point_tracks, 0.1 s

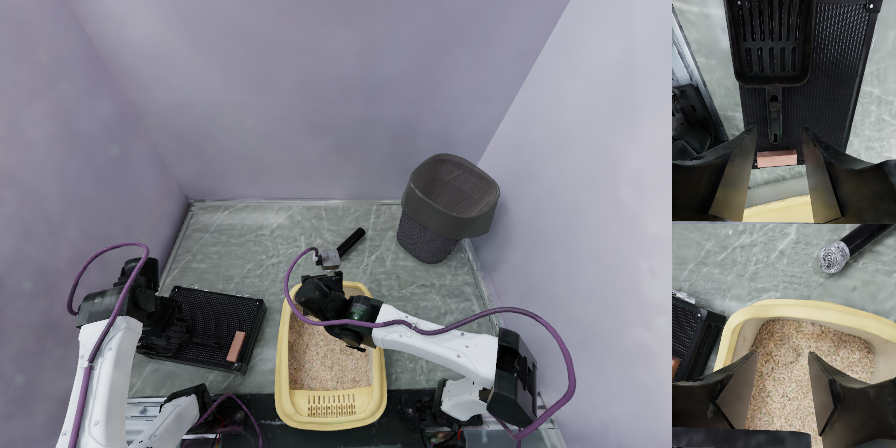R -49 189 715, -29 -22 93, 96 -8 28, 52. L -406 249 649, -41 44 80, 15 -83 54, 45. Camera 858, 3 -63 -78
0: (329.6, 318.9, 0.603)
1: (304.5, 296.3, 0.705)
2: (330.7, 292.3, 0.725)
10: (164.9, 318.0, 0.553)
11: (176.2, 312.5, 0.666)
12: (163.2, 340.2, 0.631)

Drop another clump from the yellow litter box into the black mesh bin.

0: (324.1, 327.6, 0.629)
1: (301.3, 301.9, 0.730)
2: (326.6, 299.5, 0.750)
10: (165.0, 318.0, 0.553)
11: (176.4, 312.5, 0.666)
12: (163.3, 340.3, 0.631)
